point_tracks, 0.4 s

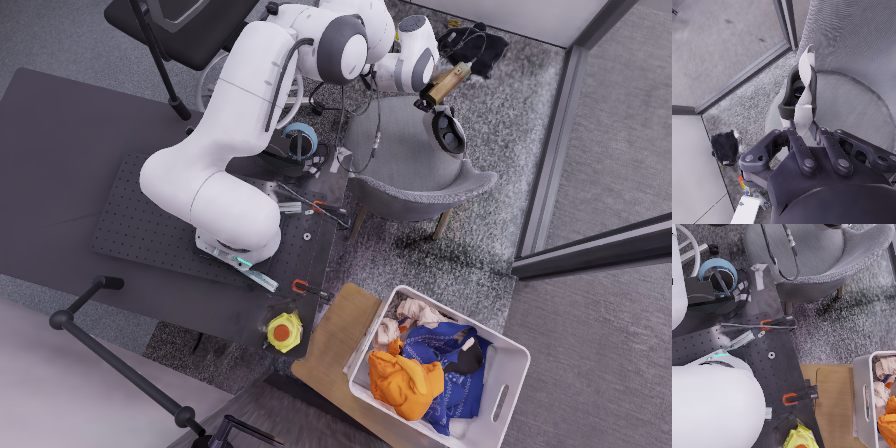R 334 -385 1187, 43 34 84, -73 68 9, 30. Camera 1094, 0 -25 -97
0: (429.6, 83.1, 1.087)
1: (442.8, 102.2, 1.185)
2: (431.4, 112.9, 1.190)

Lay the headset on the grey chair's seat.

0: (410.8, 81.1, 1.169)
1: (426.1, 101.8, 1.258)
2: (422.2, 106.3, 1.260)
